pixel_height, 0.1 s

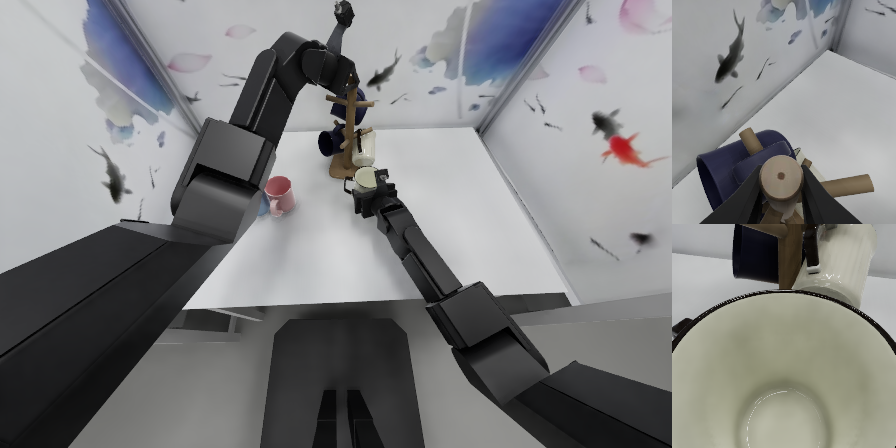R 92 479 399, -32 33 89, 94 1 34, 77. L 40 254 555, 64 50 58, 67 0 -74, 24. Base. Camera 553, 0 87 50, 100 0 0

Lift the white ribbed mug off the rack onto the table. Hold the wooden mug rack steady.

R366191067501500498460 L352081299500500500476 B500500500
